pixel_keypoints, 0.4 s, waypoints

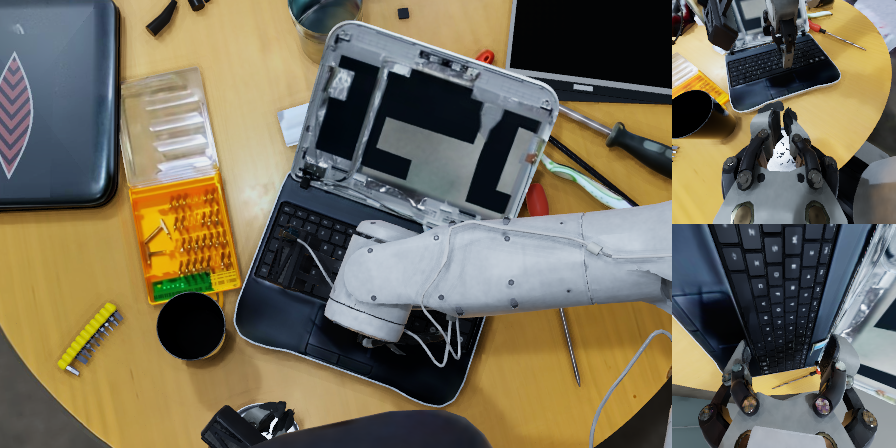R 58 60 1218, 6 3 100, 32 -95 0, 99. L -61 211 1141, 56 -63 54, 78 62 -10, 0. Camera 1248, 0 -21 -98

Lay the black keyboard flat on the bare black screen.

R548582509533652508566505508 L378885500
